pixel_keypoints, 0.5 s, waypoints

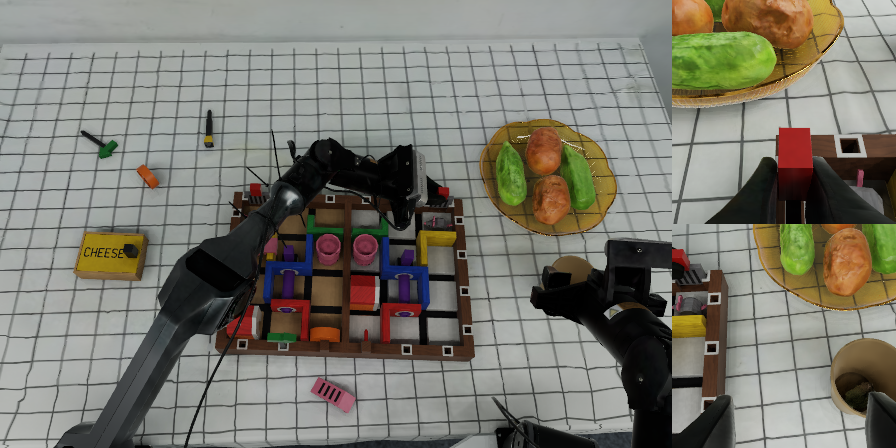R 300 67 664, 3 -30 95, 100 6 -2, 53. L 173 -49 897, 89 21 40, -3 91 -40, 12. Camera 866, 2 -42 -91

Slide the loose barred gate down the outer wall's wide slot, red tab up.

R779644500704575500765581500 L539437513599469515599454510
